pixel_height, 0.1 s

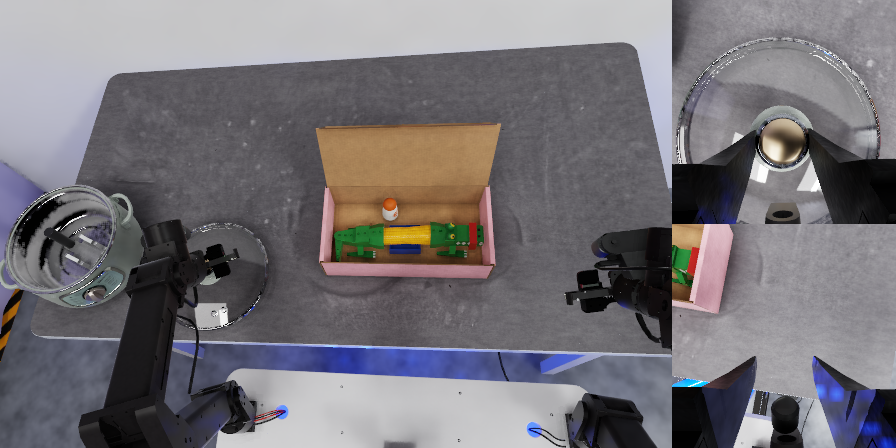R 325 772 215, -4 91 41, 100 0 10, 50. L -376 858 301, -12 91 40, 96 0 29, 46. Camera 944, -12 91 40, 99 13 0

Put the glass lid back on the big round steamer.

R603282172500500500501 L188252151504492502455
